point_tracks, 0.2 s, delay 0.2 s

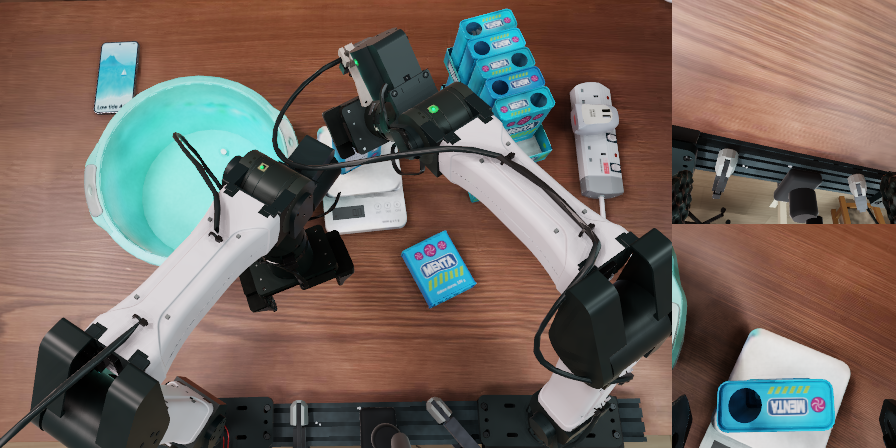R 39 -159 805, -27 -24 93, 88 -46 13, 88. L -41 90 769, 16 54 83, 93 -37 6, 88. Camera 903, -2 -30 -95
0: (394.5, 117.7, 0.693)
1: (330.2, 128.7, 0.798)
2: (396.7, 95.9, 0.813)
10: (284.5, 245.4, 0.670)
11: (342.4, 275.3, 0.772)
12: (268.0, 305.1, 0.766)

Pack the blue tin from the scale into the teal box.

0: (388.7, 124.6, 0.714)
1: (326.6, 137.7, 0.818)
2: (390.8, 104.2, 0.834)
10: (280.2, 260.3, 0.670)
11: (338.2, 289.0, 0.773)
12: (265.4, 323.8, 0.761)
